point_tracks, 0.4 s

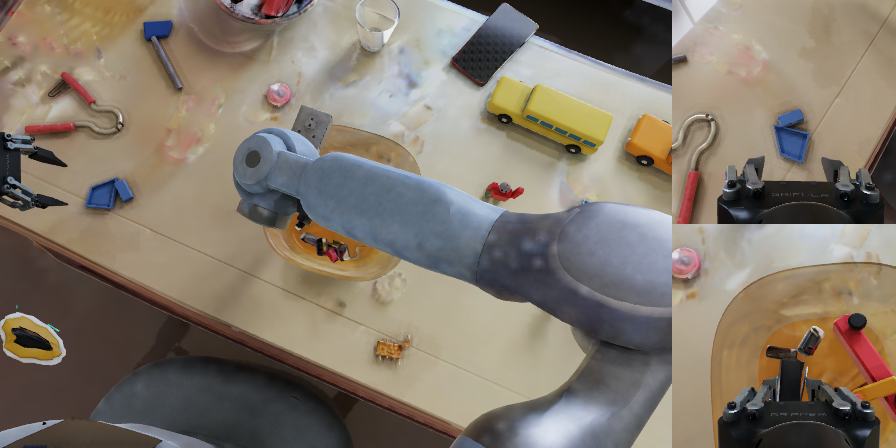R -30 -49 875, 11 3 99, 92 36 -11, 32. L -427 -62 831, 39 18 90, 16 95 -26, 63. Camera 869, 2 -27 -96
0: (305.5, 186.8, 0.755)
1: (303.1, 188.7, 0.878)
2: (332.0, 199.9, 0.872)
10: (-13.0, 161.9, 0.722)
11: (63.0, 209.2, 0.820)
12: (61.6, 159.3, 0.841)

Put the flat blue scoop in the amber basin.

0: (308.3, 168.4, 0.684)
1: (304.7, 172.0, 0.806)
2: (336.5, 184.1, 0.801)
10: (-13.0, 161.8, 0.722)
11: (63.0, 209.5, 0.820)
12: (61.6, 158.8, 0.841)
